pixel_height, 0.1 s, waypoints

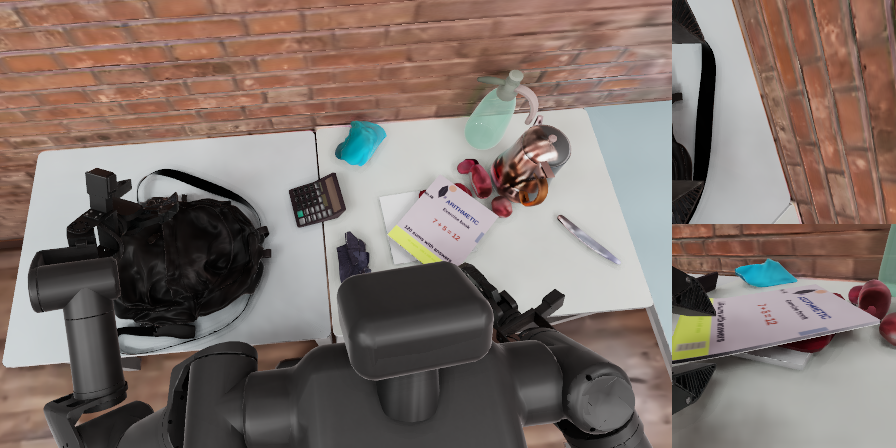R 318 1045 255, -43 47 77, 22 88 -42, 43. L -408 891 423, 22 58 78, 96 2 -28, 108. Camera 1102, 0 94 35, 100 0 0

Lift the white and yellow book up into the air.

R458269047501499499501
